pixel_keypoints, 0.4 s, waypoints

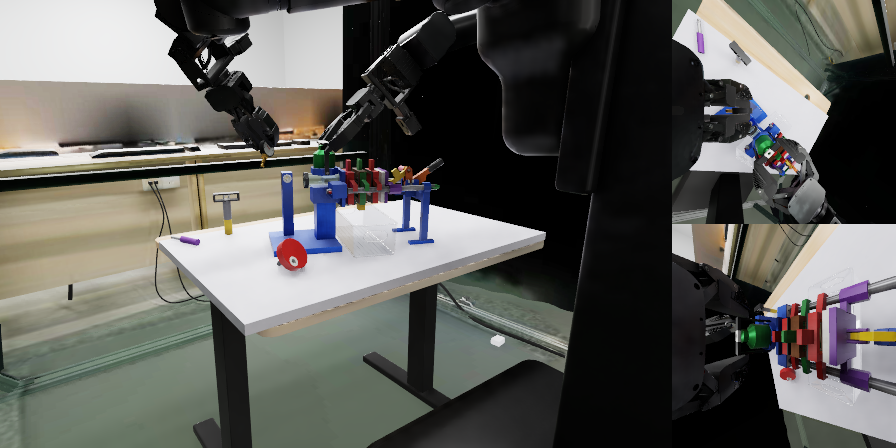R -30 -163 965, -69 73 3, 22 26 -94, 68. L -155 -180 966, 47 65 60, 83 -9 -55, 12. Camera 313, 0 -96 -26

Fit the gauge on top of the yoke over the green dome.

R524331500483388497490393504 L404293488449348487443351484
